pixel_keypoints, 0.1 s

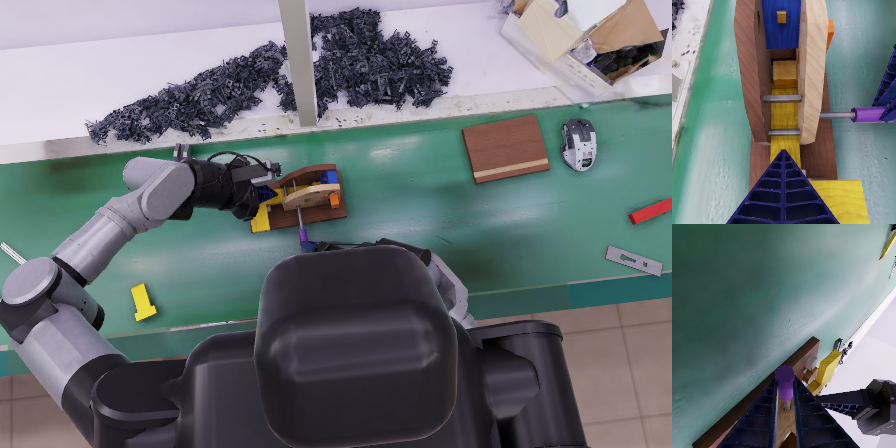R -62 44 1129, -70 -13 70, -70 -4 -71, 17. L -130 -63 1132, 64 4 77, 17 97 -19, 0. Camera 1159, 0 -20 -98

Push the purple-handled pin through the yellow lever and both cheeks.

R511543501474530496467530506 L394448500
